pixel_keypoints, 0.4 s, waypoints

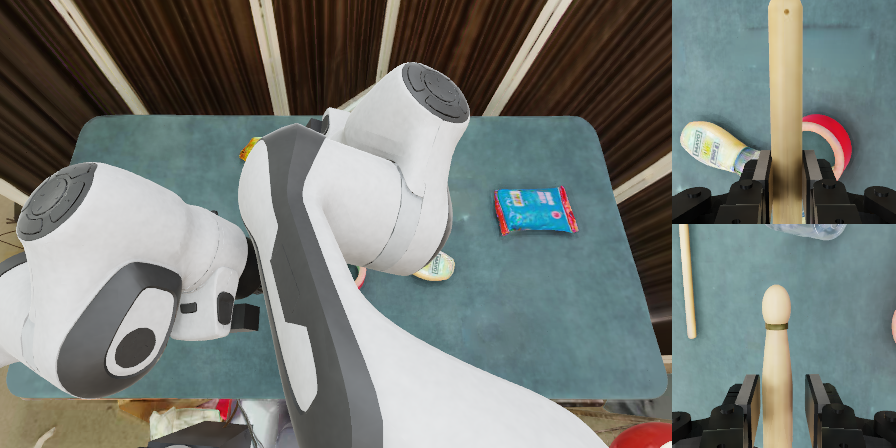R -57 -1 585, -43 33 84, 90 16 40, 24. L -68 92 550, 42 34 84, -91 17 38, 14. Camera 847, 1 -37 -93

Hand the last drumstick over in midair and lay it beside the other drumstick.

R497454502443495492485506510 L403564500449595495460593505
